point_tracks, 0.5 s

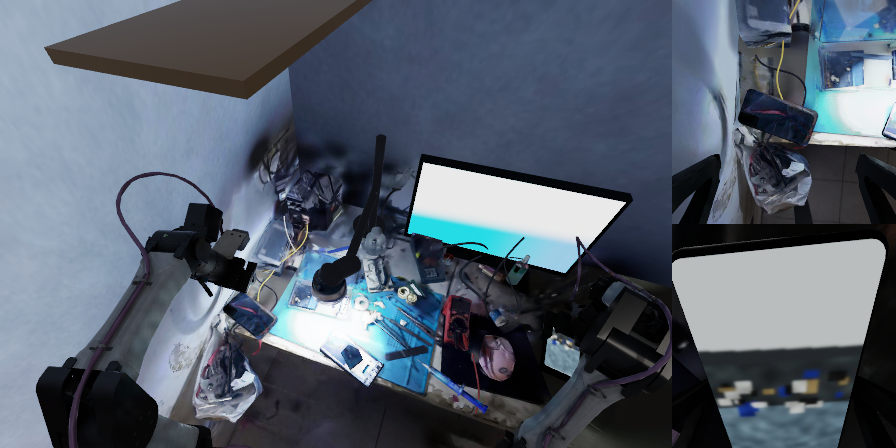R 602 320 859, 0 69 72, 86 37 -36, 90. L -241 124 769, 12 35 93, 96 20 -20, 89. Camera 879, -1 -69 -72
0: (588.6, 323.3, 0.773)
1: (540.8, 334.6, 0.879)
2: (586.6, 355.4, 0.840)
10: (209.7, 264.4, 0.657)
11: (255.1, 281.5, 0.758)
12: (213.9, 270.8, 0.780)

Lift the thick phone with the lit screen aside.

0: (586.9, 324.7, 0.776)
1: (539.4, 335.9, 0.882)
2: (585.0, 356.1, 0.844)
10: (209.7, 264.5, 0.657)
11: (255.2, 281.7, 0.758)
12: (213.8, 270.8, 0.780)
